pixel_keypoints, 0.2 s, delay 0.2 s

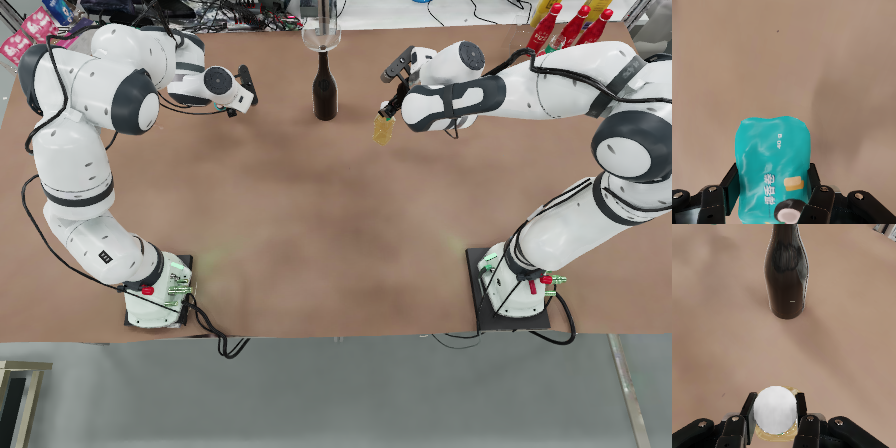R 151 -342 1141, -38 4 92, 62 -73 29, 36. L -375 -431 1325, -20 -18 96, 31 92 24, 57. Camera 1158, -1 -37 -93

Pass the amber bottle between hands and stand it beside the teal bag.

R550314500527339503531332494 L403310506409331504401303507
